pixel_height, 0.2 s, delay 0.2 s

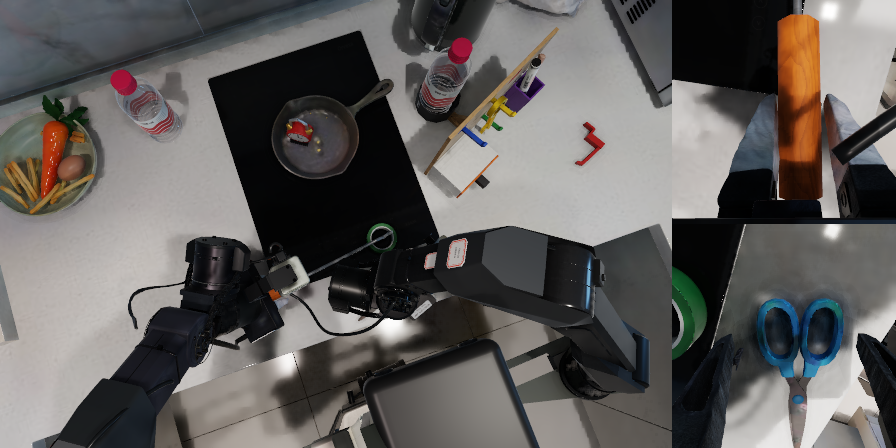R 119 876 38, 19 97 16, 65 0 -76, 65. L -91 790 20, 36 91 19, 47 -1 -88, 22. Camera 906, 0 99 16, 100 0 0

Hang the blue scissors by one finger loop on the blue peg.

R404282017500500499499 L278290116500500500478
